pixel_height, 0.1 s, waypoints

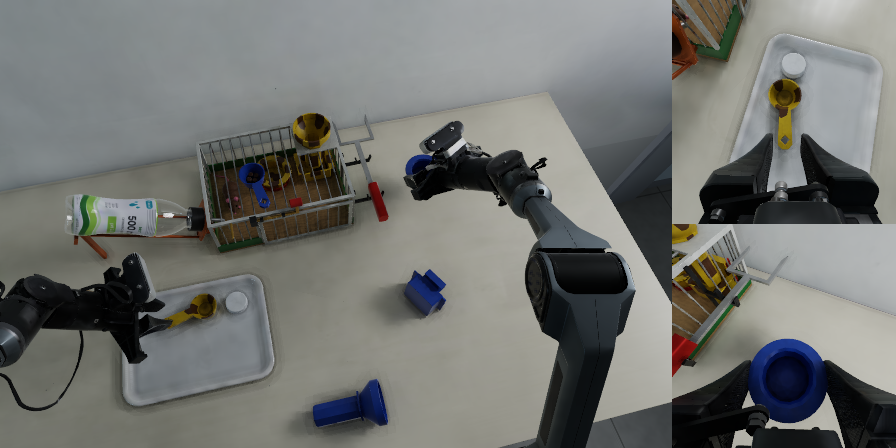R 176 790 543, -45 71 54, 78 2 63, 76. L -301 794 247, 45 87 21, 45 -2 -89, 32. Camera 864, 0 88 47, 100 0 0

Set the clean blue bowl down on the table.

R429169069501501501486 L159316071500500502501
